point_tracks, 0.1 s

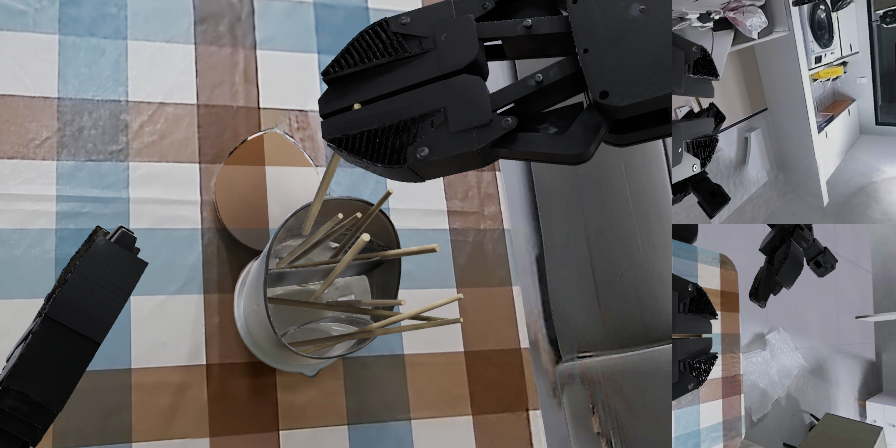R 7 -55 384, -93 20 31, -10 -95 29, 3. L -106 15 363, 52 -85 11, 31 6 -95, 19. Camera 709, 30 -27 -92
0: (596.2, 50.3, 0.347)
1: (351.6, 135.4, 0.381)
2: (346.7, 93.5, 0.388)
10: (-30.9, 478.5, 0.350)
11: (114.1, 259.1, 0.344)
12: (111.6, 250.8, 0.381)

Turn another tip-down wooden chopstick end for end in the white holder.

0: (557.0, 88.4, 0.381)
1: (335.7, 160.8, 0.416)
2: (332.0, 127.3, 0.422)
10: (-30.5, 478.6, 0.350)
11: (114.1, 259.2, 0.344)
12: (111.6, 250.7, 0.381)
